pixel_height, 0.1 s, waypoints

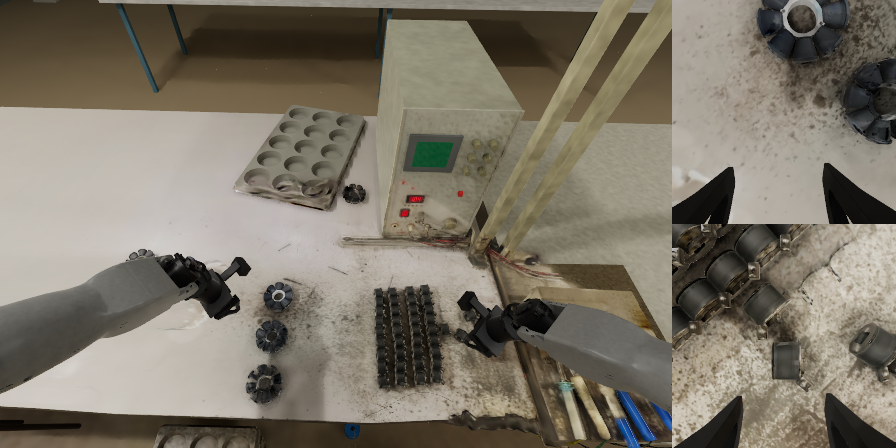R 351 821 328, -24 94 23, 70 0 72, 51. L -268 778 398, 23 95 21, 65 1 -76, 54. Base. Camera 861, 0 76 65, 100 0 0

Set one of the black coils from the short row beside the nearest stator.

R473335041500500500501 L224302090502497498501 B500500501
